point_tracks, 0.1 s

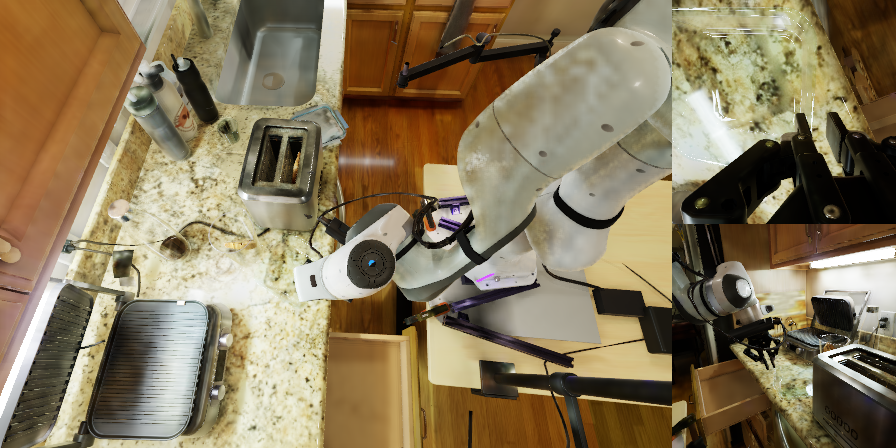R -34 143 762, -24 25 94, 81 58 6, 19. Camera 859, 0 -40 -91
0: (333.5, 278.9, 0.650)
1: (315.2, 278.7, 0.761)
2: (328.4, 287.8, 0.763)

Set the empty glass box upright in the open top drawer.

0: (330.8, 279.4, 0.677)
1: (311.2, 277.3, 0.788)
2: (328.7, 289.6, 0.791)
